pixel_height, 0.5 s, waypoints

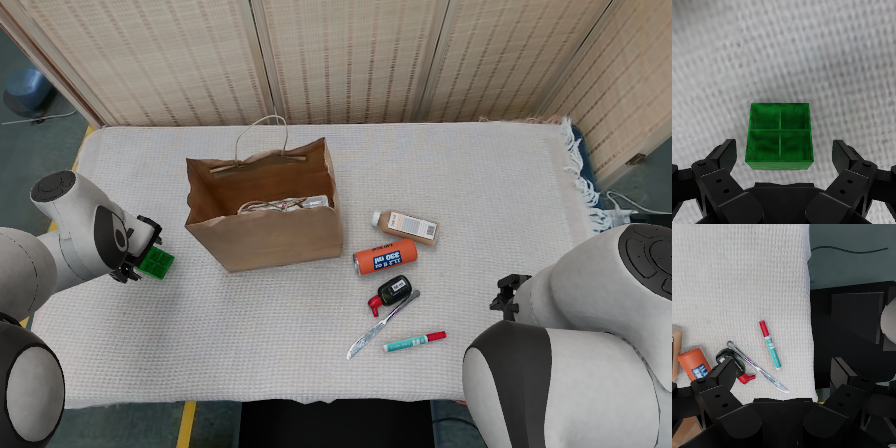R 241 591 94, 0 100 -1, -9 -1 -100, 85. L -450 844 314, 0 100 -1, -34 -1 -94, 85. Camera 908, -1 90 43, 100 1 0

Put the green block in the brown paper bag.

L151259044501501500500
